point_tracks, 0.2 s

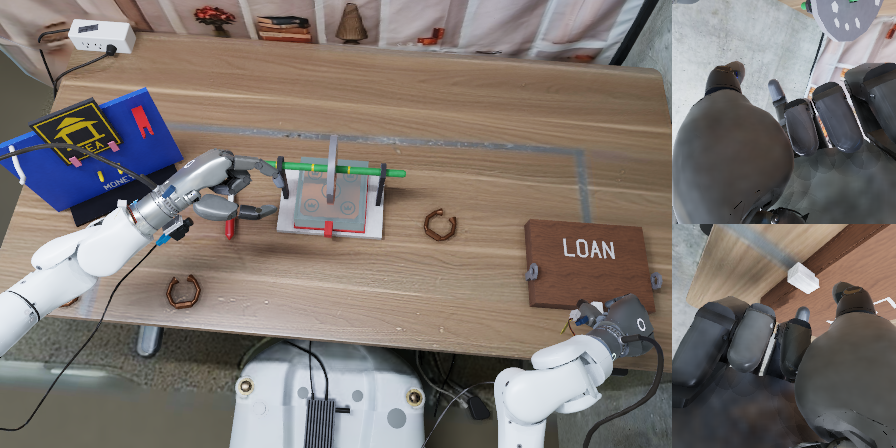R 488 154 970, 4 11 99, -100 1 4, 32, tips -62 -143 232, -59 -184 231, -28 -136 138, -7 -141 132, 7 -153 121. L -99 -44 835, 88 32 34, 27 -94 18, 30, tips -65 147 221, -65 187 220, -32 148 126, -15 158 120, 5 161 111. Camera 1036, 0 -39 -92
0: (630.9, 309.8, 0.851)
1: (611.5, 306.2, 0.969)
2: (583.3, 306.1, 0.971)
3: (-0.062, -0.143, 0.232)
4: (-0.059, -0.184, 0.231)
5: (-0.028, -0.136, 0.138)
6: (-0.007, -0.141, 0.132)
7: (0.007, -0.153, 0.121)
10: (202.2, 169.9, 0.794)
11: (279.3, 181.9, 0.839)
12: (270.1, 211.2, 0.830)
13: (-0.065, 0.147, 0.221)
14: (-0.065, 0.187, 0.220)
15: (-0.032, 0.148, 0.126)
16: (-0.015, 0.158, 0.120)
17: (0.005, 0.161, 0.111)

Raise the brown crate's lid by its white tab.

0: (645.7, 317.6, 0.847)
1: (623.6, 316.1, 0.965)
2: (594.0, 313.6, 0.967)
3: (-0.061, -0.144, 0.231)
4: (-0.059, -0.183, 0.231)
10: (202.1, 169.7, 0.794)
11: (279.5, 180.7, 0.840)
12: (269.7, 212.1, 0.830)
13: (-0.065, 0.148, 0.221)
14: (-0.064, 0.186, 0.220)
